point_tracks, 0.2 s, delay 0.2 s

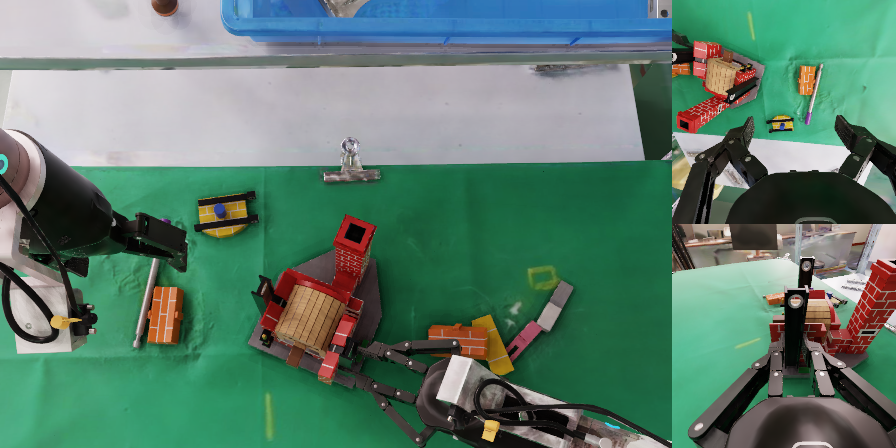R 21 153 805, -87 -24 43, 39 -87 30, 22. L -199 43 721, 15 33 93, -99 5 14, 98. Camera 891, 0 -33 -94
0: (455.8, 398.7, 0.753)
1: (347.4, 379.0, 0.799)
2: (361.8, 344.3, 0.811)
10: (78.2, 228.2, 0.609)
11: (81.3, 269.6, 0.729)
12: (193.1, 264.1, 0.712)

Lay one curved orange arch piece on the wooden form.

0: (456.9, 391.1, 0.758)
1: (351.3, 366.7, 0.805)
2: (361.1, 343.1, 0.814)
10: (78.1, 228.4, 0.609)
11: (81.3, 269.6, 0.729)
12: (193.1, 264.1, 0.712)
